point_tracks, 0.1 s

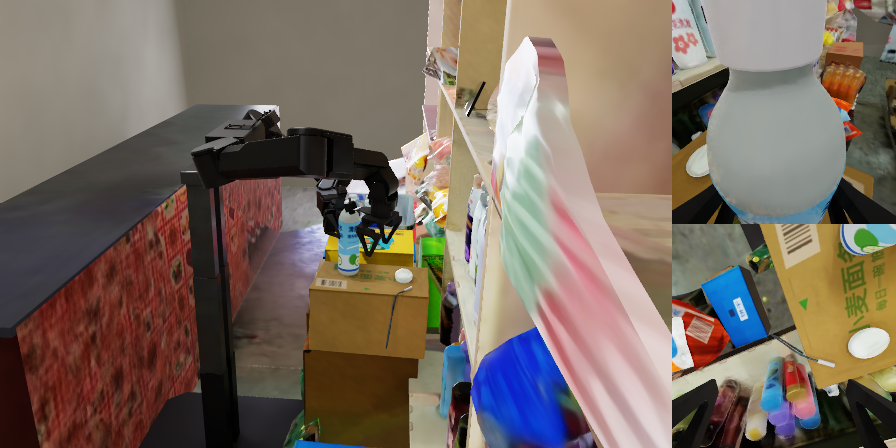R 110 58 1647, -7 92 38, 49 -30 82, 99. L 38 28 1811, 32 56 -77, -95 11 -31, 61. Camera 964, 0 -94 -34
0: (382.0, 203.8, 1.601)
1: (367.3, 253.3, 1.598)
2: (386.8, 238.6, 1.696)
10: (336.0, 211.4, 1.903)
11: (336.0, 235.3, 1.798)
12: (361.8, 232.0, 1.823)

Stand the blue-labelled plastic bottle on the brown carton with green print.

0: (382.0, 203.7, 1.601)
1: (367.3, 253.3, 1.598)
2: (386.9, 238.5, 1.696)
10: (336.1, 211.3, 1.903)
11: (329.8, 236.1, 1.794)
12: (368.0, 231.2, 1.830)
